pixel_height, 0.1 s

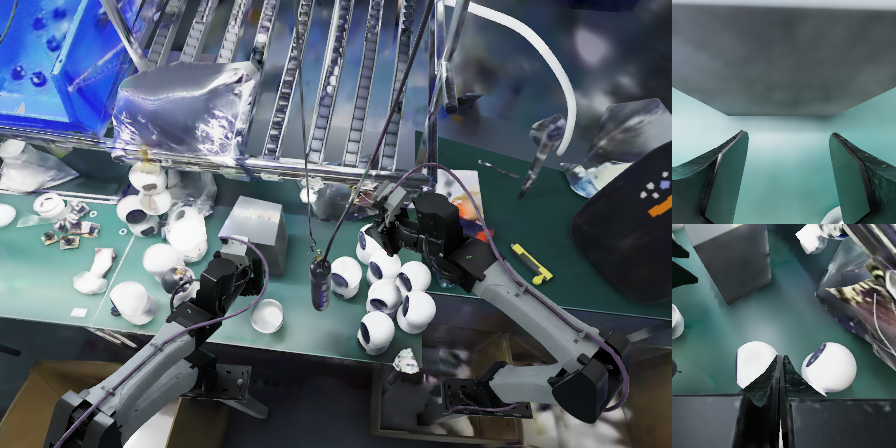R 83 710 421, -74 39 55, 59 -2 80, 0. L -213 889 405, 20 50 84, 98 -6 -20, 66. Camera 983, 1 85 53, 100 -1 0

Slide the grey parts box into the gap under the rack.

R374233270496504499500 L249267100508498505499
